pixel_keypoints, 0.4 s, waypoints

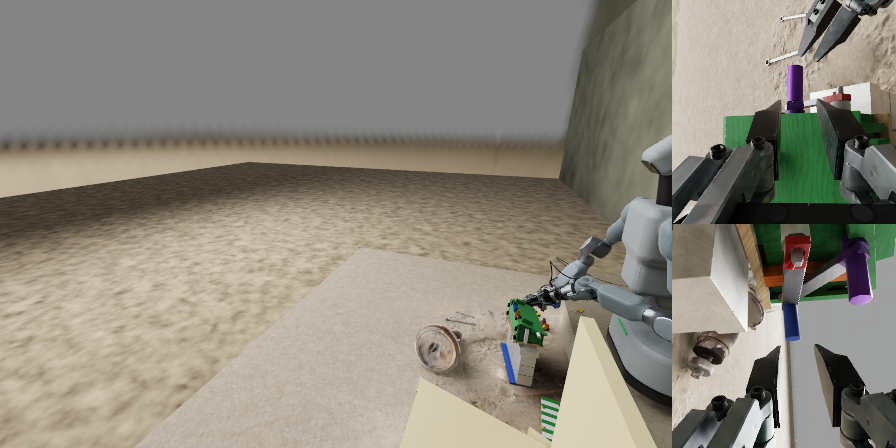R 1025 462 1907, -92 12 -37, -2 -96 -27, 23. L 1044 414 1807, -42 40 81, 67 74 -2, 23. Camera 1219, 0 -96 -28

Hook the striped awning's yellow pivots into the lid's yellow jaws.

R698609497683626500685606494 L720609487704626486693609487
